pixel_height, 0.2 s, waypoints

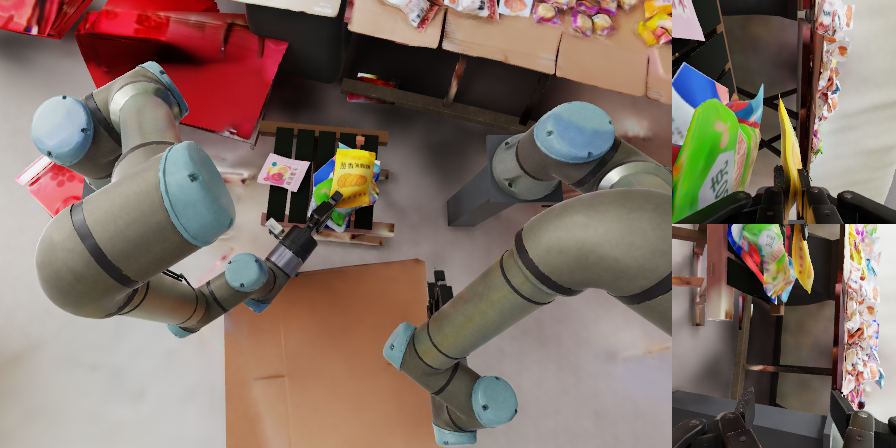R 228 940 50, 0 34 94, 0 -94 34, 64. L 9 989 248, 62 6 78, 4 -100 5, 13. Camera 1426, 1 98 18, 100 -1 0

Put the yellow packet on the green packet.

R436280486500500500499 L336198425496500504501
